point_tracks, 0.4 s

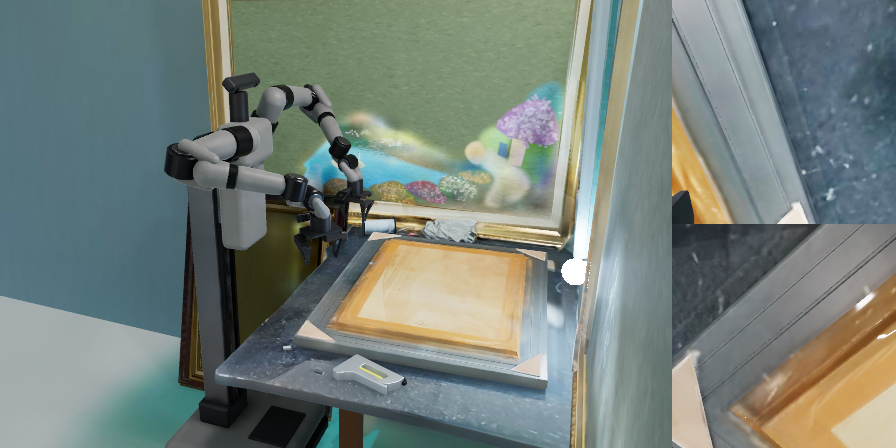R -41 94 1651, 0 90 43, 86 -22 46, 89. L 67 -26 2080, 0 95 33, -84 -17 52, 74. Camera 847, 0 -94 -34
0: (320.5, 218.6, 1.599)
1: (303.8, 262.5, 1.626)
2: (338.0, 252.8, 1.676)
10: (355.1, 183.5, 2.040)
11: (343.6, 214.3, 2.104)
12: (366.5, 218.8, 2.055)

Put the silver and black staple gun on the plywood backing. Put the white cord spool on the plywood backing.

0: (323.3, 233.8, 1.546)
1: (306.6, 272.1, 1.610)
2: (346.7, 271.1, 1.602)
10: (361.8, 181.0, 2.095)
11: (352.6, 210.0, 2.170)
12: (371.6, 215.9, 2.105)
